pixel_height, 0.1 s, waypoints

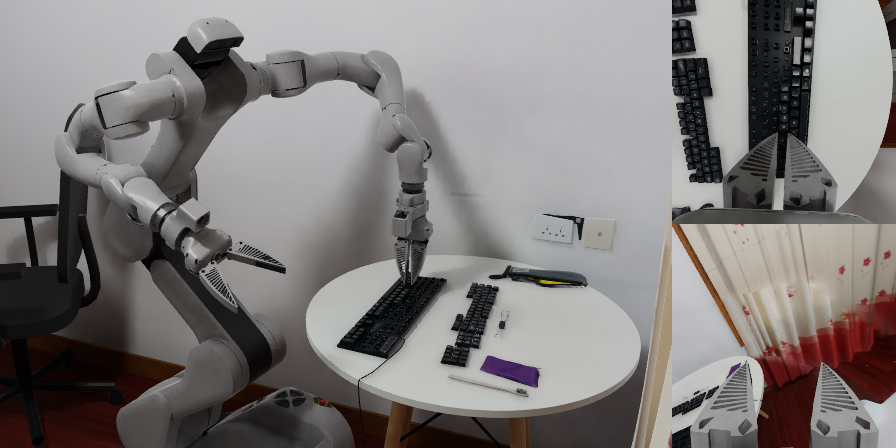R -148 598 1286, 77 35 -54, -63 28 -72, 119. L 192 794 1766, 0 100 0, -91 0 42, 13. Base. Camera 842, 0 34 94, 100 0 0

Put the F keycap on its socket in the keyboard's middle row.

R259287244 L409280044500500500495 B500500500
